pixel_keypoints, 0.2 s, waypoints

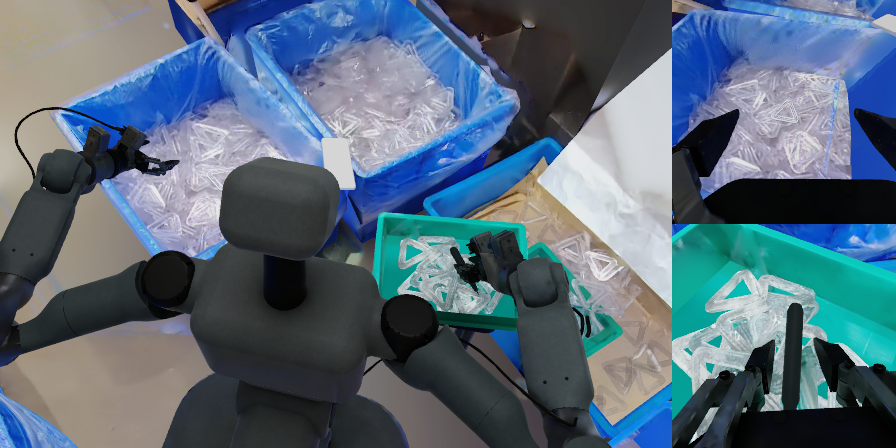R 289 88 1402, -26 -6 96, 90 -38 22, 39. L -426 -180 1535, 47 -25 85, 81 51 -30, 101. Camera 1720, 0 -54 -84

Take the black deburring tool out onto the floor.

R651570508616565508634552506
